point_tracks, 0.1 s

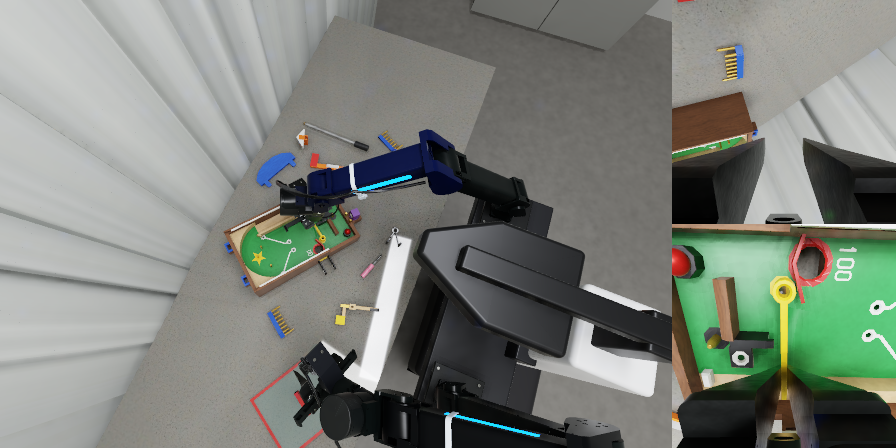R -71 -15 924, -17 20 97, -84 48 -25, 5. L -70 308 688, -71 -10 69, -65 47 -60, 29. Camera 962, 0 -28 -96
0: (315.6, 208.5, 0.808)
1: (314.7, 216.8, 0.927)
2: (307.3, 220.9, 0.921)
10: (344.5, 395.9, 0.605)
11: (294.8, 378.3, 0.673)
12: (311.2, 361.1, 0.703)

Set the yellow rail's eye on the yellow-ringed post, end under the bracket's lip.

0: (315.8, 208.8, 0.817)
1: (314.7, 216.8, 0.935)
2: (308.7, 220.1, 0.931)
10: (344.6, 395.8, 0.605)
11: (294.8, 378.3, 0.673)
12: (311.1, 361.0, 0.703)
